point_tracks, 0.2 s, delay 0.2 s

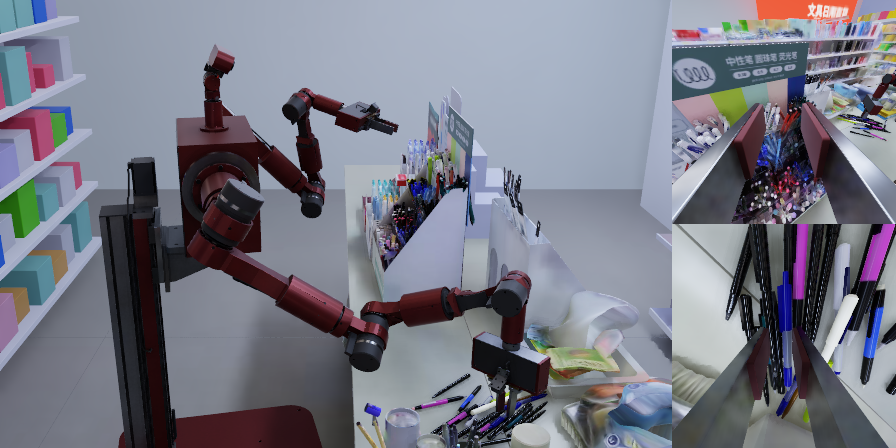R 364 393 1586, 0 94 34, -71 -23 66, 19. L 162 -278 2159, 88 37 -29, -41 31 -86, 30. Base. Camera 958, 0 -94 -34
0: (510.0, 357.9, 1.545)
1: (513.5, 410.8, 1.573)
2: (497.9, 403.6, 1.599)
10: (354.7, 115.4, 2.194)
11: (388.3, 130.4, 2.137)
12: (394.3, 127.0, 2.180)
base: (0.000, 0.000, 0.000)

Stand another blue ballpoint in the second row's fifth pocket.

0: (507.6, 360.3, 1.539)
1: (511.1, 413.2, 1.567)
2: (495.4, 405.9, 1.592)
10: (354.7, 115.5, 2.194)
11: (388.4, 130.4, 2.138)
12: (394.3, 127.0, 2.180)
